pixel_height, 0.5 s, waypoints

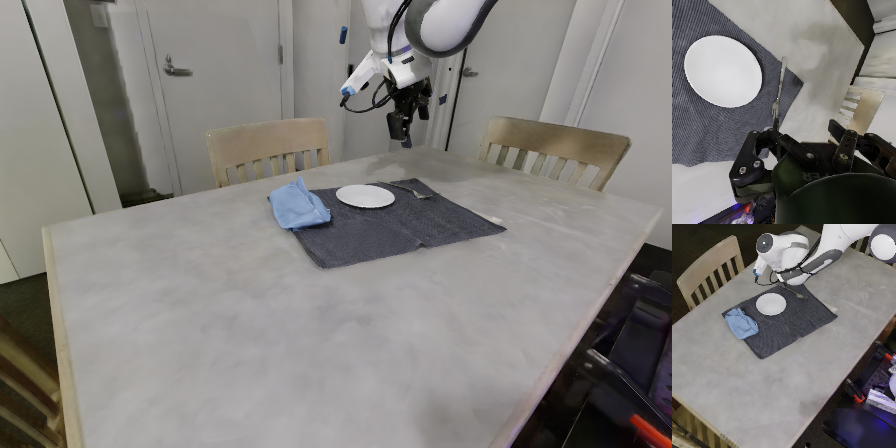R 187 148 746, 38 83 41, 50 -56 66, 87. Camera 310, 2 46 89, 100 -4 0

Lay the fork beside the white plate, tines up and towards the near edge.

R415134160500500499501
